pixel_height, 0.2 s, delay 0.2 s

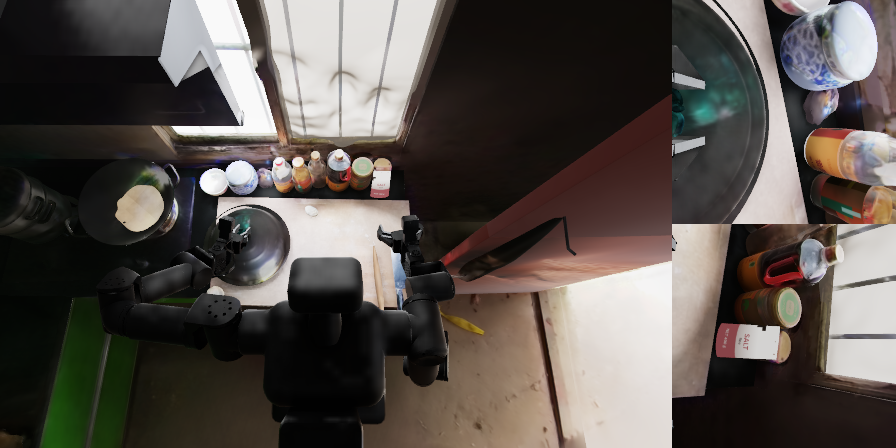R 209 1143 360, -11 58 81, 99 0 14, 107. L -353 1308 381, 19 70 69, 96 0 -27, 36. Camera 1403, 0 95 30, 100 0 0

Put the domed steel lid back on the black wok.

R396223260500500500501 L230221188502487500464
